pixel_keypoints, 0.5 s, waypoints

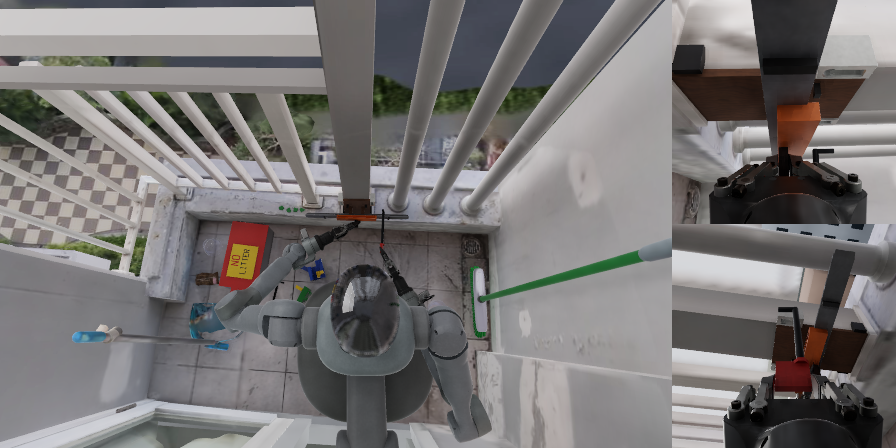R 178 103 1500, -43 -85 30, 21 23 95, 39. L 92 -6 1599, 89 -45 6, -7 -27 -96, 10. Camera 1834, -7 -27 -96

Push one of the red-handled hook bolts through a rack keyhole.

R553576508539535519538536494 L496517500522498504522498496
